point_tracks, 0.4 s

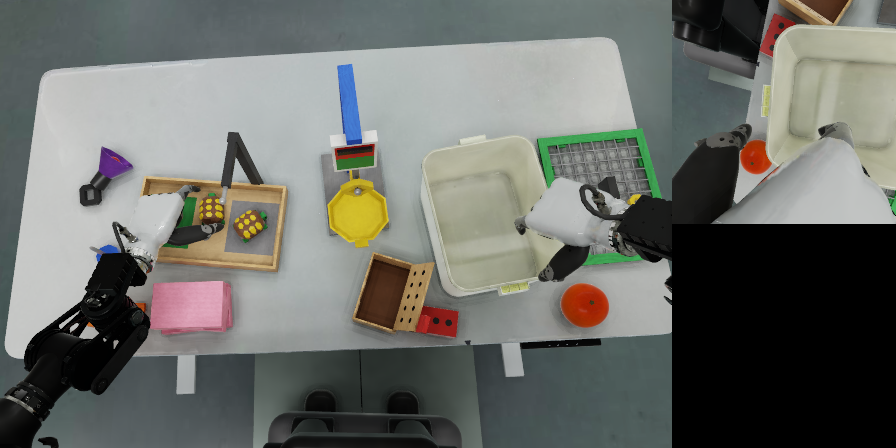R 293 39 743, -4 46 89, -26 -86 44, 60, tips 41 84 228, 50 164 224, 11 109 168, -6 123 161, -22 138 155. L -244 -16 961, 54 -12 84, -54 -81 23, 70, tips -54 77 231, -62 167 225, -16 105 170, 1 120 164, 17 134 159. Camera 869, -5 -29 -96
0: (581.0, 210.2, 0.637)
1: (555.3, 276.9, 0.726)
2: (530.6, 226.8, 0.761)
3: (0.041, 0.084, 0.228)
4: (0.050, 0.164, 0.224)
5: (0.011, 0.109, 0.168)
6: (-0.006, 0.123, 0.161)
7: (-0.022, 0.138, 0.155)
10: (147.9, 223.1, 0.861)
11: (191.1, 196.0, 0.972)
12: (214.6, 235.5, 0.951)
13: (-0.054, 0.077, 0.231)
14: (-0.062, 0.167, 0.225)
15: (-0.016, 0.105, 0.170)
16: (0.001, 0.120, 0.164)
17: (0.017, 0.134, 0.159)

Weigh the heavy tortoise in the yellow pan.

0: (581.1, 210.3, 0.637)
1: (555.3, 276.9, 0.726)
2: (530.7, 227.0, 0.761)
3: (0.041, 0.083, 0.228)
10: (154.2, 222.8, 0.870)
11: (200.1, 202.2, 0.977)
12: (215.9, 228.7, 0.963)
13: (-0.047, 0.084, 0.231)
14: (-0.055, 0.160, 0.228)
